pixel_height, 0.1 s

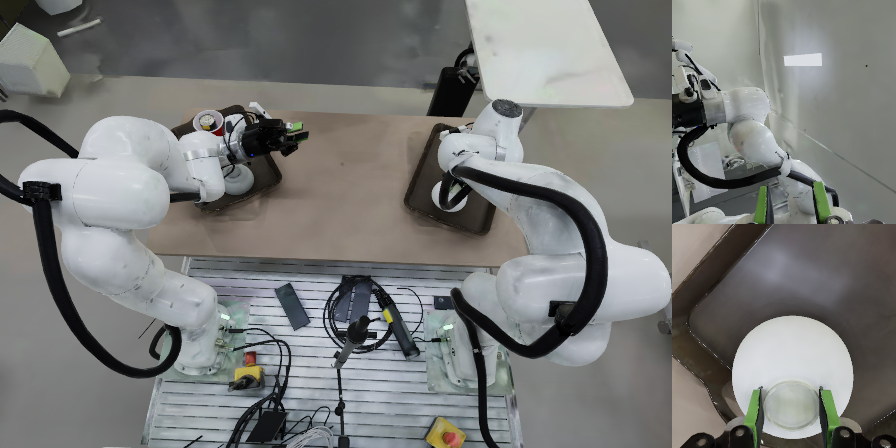R 385 955 601, -3 100 2, 92 2 40, 42. L -78 748 632, 91 -41 -3, -41 -91 2, 30. Camera 1062, 2 90 44, 100 -2 0

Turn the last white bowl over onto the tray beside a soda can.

R454188093499501498460 L301132314500500500501
